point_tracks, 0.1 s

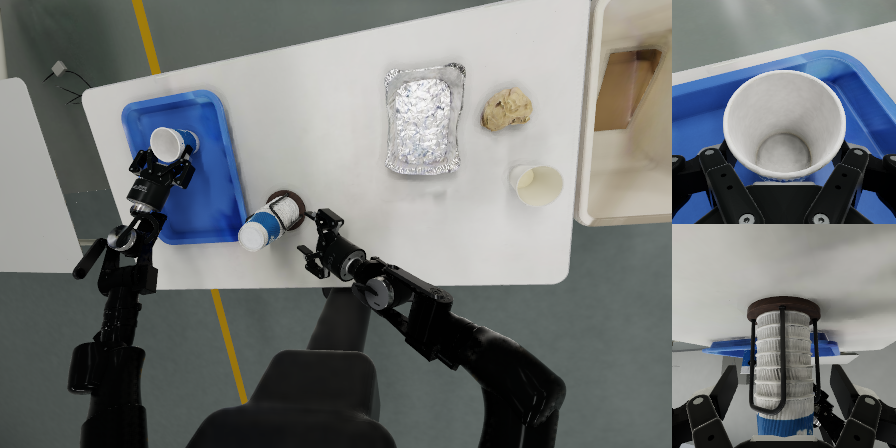R -75 14 739, -65 -42 63, -24 91 35, 84. L -390 -194 777, 30 -91 28, 95 27 -14, 75. Camera 753, -22 30 -93
0: (337.8, 254.5, 0.664)
1: (308.4, 209.1, 0.721)
2: (299.3, 249.6, 0.758)
10: (153.0, 187.5, 0.744)
11: (193.0, 148.7, 0.770)
12: (158.7, 139.6, 0.784)

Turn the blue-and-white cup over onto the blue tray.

0: (330.3, 250.0, 0.678)
1: (301.8, 208.2, 0.738)
2: (293.9, 243.2, 0.770)
10: (152.3, 189.4, 0.741)
11: (194.5, 150.9, 0.767)
12: (156.0, 140.7, 0.782)
